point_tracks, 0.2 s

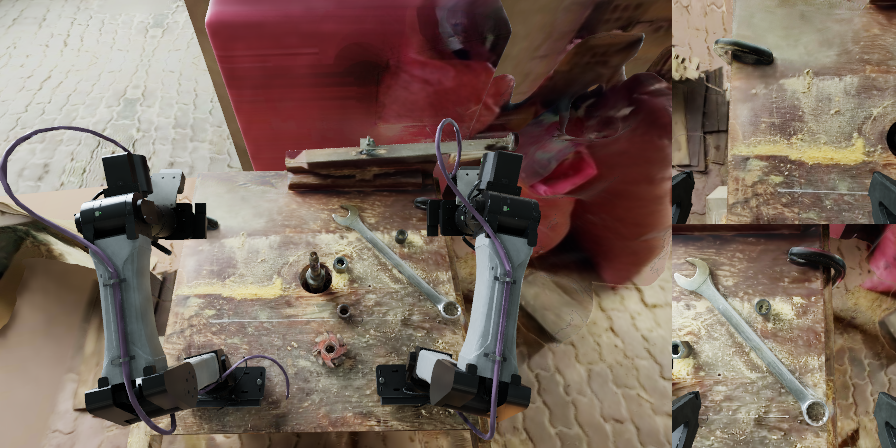R 243 -10 754, 0 0 100, 100 0 0, 90. L -317 -3 750, -3 2 100, 100 -2 3, 90. Camera 977, 1 -49 -87
0: (477.1, 217.9, 0.634)
1: (427.7, 219.0, 0.754)
2: (481.2, 218.8, 0.754)
10: (153.2, 220.7, 0.630)
11: (207.6, 221.9, 0.752)
12: (153.0, 223.2, 0.748)

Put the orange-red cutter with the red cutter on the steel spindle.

10: (158.3, 225.4, 0.633)
11: (212.1, 225.9, 0.754)
12: (157.9, 226.6, 0.751)
